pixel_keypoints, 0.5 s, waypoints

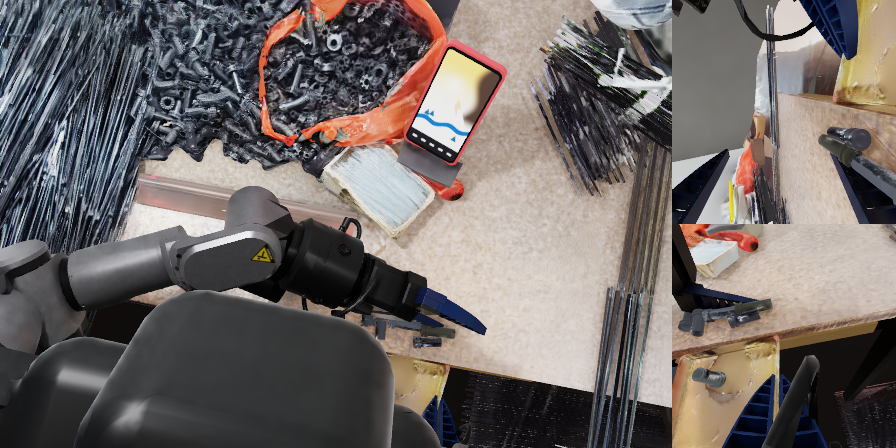R 131 240 1021, 10 -74 66, 94 29 18, 4. L 146 122 963, 87 41 28, -34 8 93, 101. Camera 1032, 0 -16 -99

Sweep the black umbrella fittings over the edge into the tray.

R596885501591771501605777500 L550597500594683497645700492
